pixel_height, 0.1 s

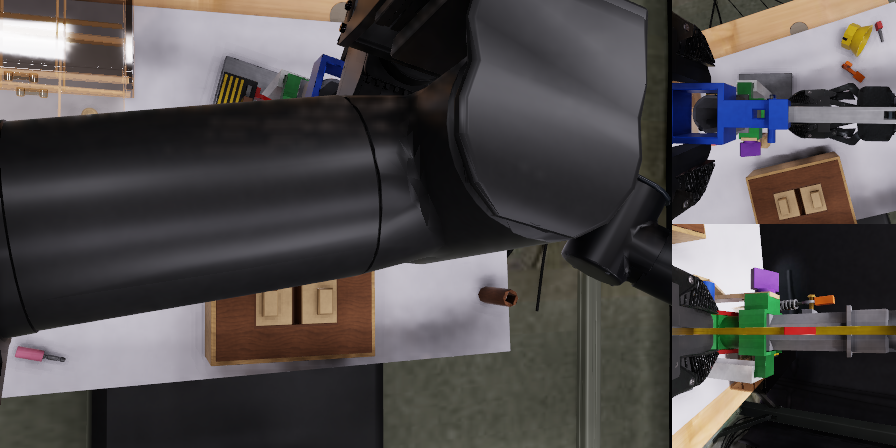R 227 688 118, -94 24 24, 24 -3 97, 6. L 161 500 129, 2 100 5, -25 5 -97, 50. Camera 876, 30 95 4, 95 -30 0

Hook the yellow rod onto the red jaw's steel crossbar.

R342147187500500500494 L335097370500500499458
